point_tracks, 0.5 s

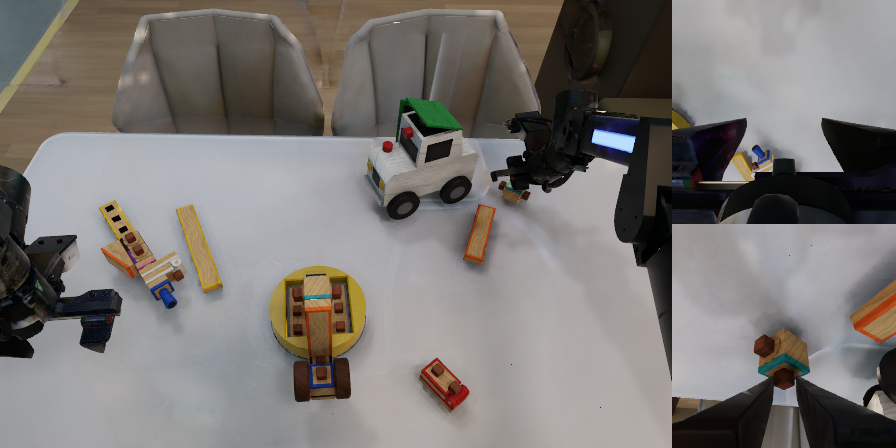R 339 -79 926, -10 18 98, -98 15 -12, 16. L -308 142 567, 0 63 77, -100 6 -5, 77. Camera 702, 0 -64 -76
0: (553.0, 162.0, 0.808)
1: (528.4, 179.9, 0.928)
2: (510.0, 182.6, 0.924)
10: (10.9, 293.2, 0.474)
11: (20.2, 352.0, 0.565)
12: (108.1, 345.8, 0.570)

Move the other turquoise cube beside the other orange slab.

0: (554.6, 154.9, 0.775)
1: (525.7, 176.5, 0.894)
2: (515.0, 177.6, 0.892)
10: (10.9, 293.5, 0.474)
11: (20.1, 352.3, 0.565)
12: (108.3, 346.0, 0.570)
